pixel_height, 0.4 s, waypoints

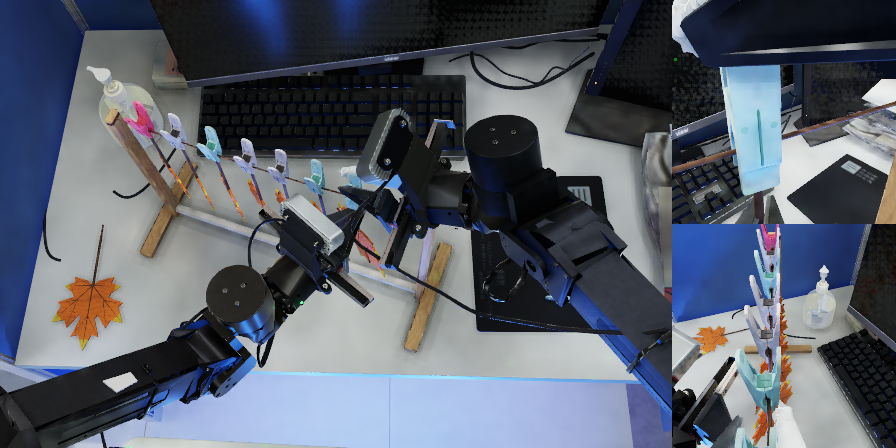R -23 666 319, -87 36 33, 36 1 93, 16. L -22 745 321, 67 2 74, 74 0 -67, 2. Camera 987, -6 92 38, 100 6 0

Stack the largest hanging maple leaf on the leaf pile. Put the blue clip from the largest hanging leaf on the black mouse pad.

R354176341500500501484 L358212242500499500498
